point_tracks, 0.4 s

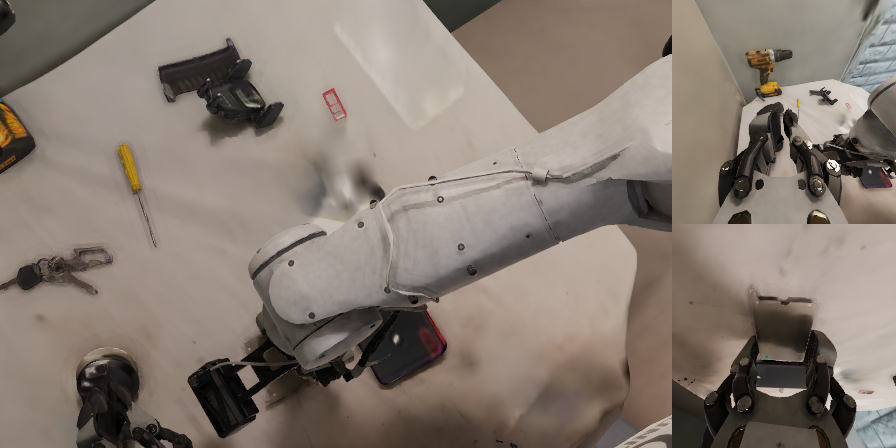R -39 133 938, -9 32 94, -54 -81 22, 66. L -178 137 683, -43 -82 37, 90 -41 14, 0. Camera 955, 0 -27 -96
0: (306.9, 323.8, 0.825)
1: (321.6, 381.3, 0.928)
2: (279.0, 313.8, 0.947)
10: (163.9, 545.2, 0.638)
11: (121.7, 392.9, 0.684)
12: (97.8, 404.0, 0.681)

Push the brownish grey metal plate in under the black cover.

0: (313.8, 319.7, 0.828)
1: (326.3, 375.1, 0.932)
2: (286.4, 312.0, 0.950)
10: (163.7, 545.0, 0.638)
11: (121.5, 392.7, 0.684)
12: (97.6, 403.8, 0.681)
